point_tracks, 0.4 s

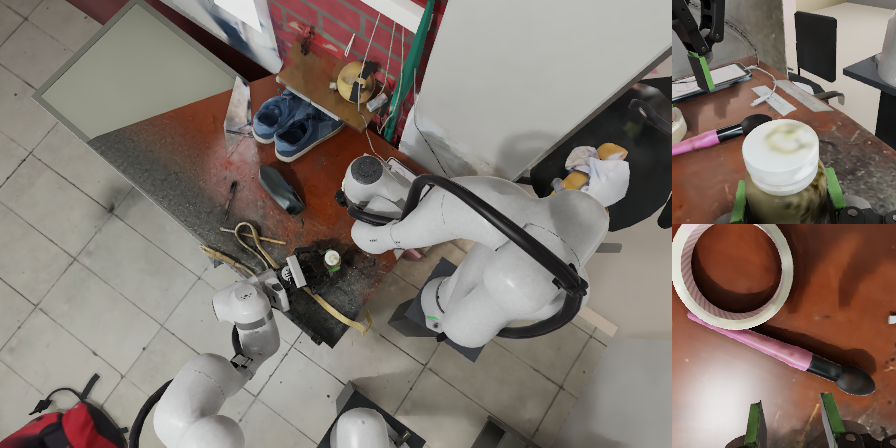R 63 -37 1329, -1 23 97, 93 35 -7, 40. L -11 103 1320, 88 -34 34, 43 88 -21, 48. Camera 1373, 1 -23 -97
0: (360.5, 199.2, 1.212)
1: (348.0, 207.5, 1.331)
2: (367.8, 214.9, 1.327)
10: (293.9, 276.3, 1.280)
11: (337.3, 270.9, 1.313)
12: (327.1, 249.5, 1.327)

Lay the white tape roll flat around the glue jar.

0: (368.6, 184.5, 1.236)
1: (355.6, 194.0, 1.355)
2: (375.1, 201.1, 1.350)
10: (293.5, 276.0, 1.268)
11: (334.3, 264.1, 1.305)
12: (330.1, 255.3, 1.311)
